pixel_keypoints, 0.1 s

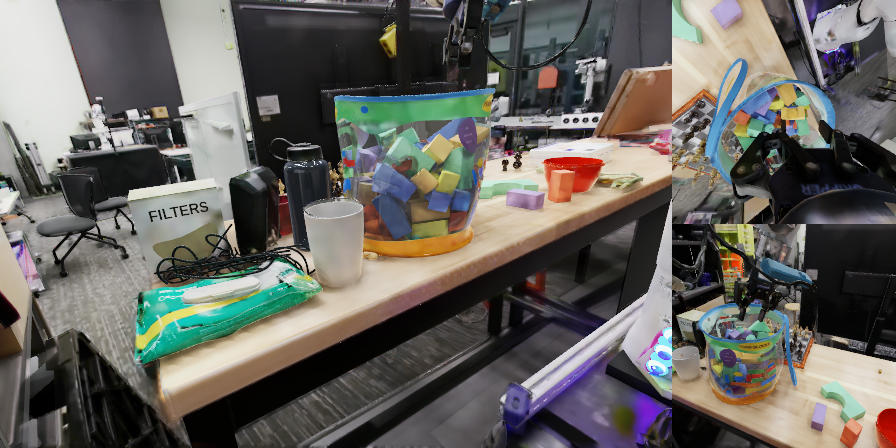R 234 -293 624, -7 100 3, -3 3 -100, 60. Camera 269, -8 -94 -33

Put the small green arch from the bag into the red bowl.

R607193501593298489609273498
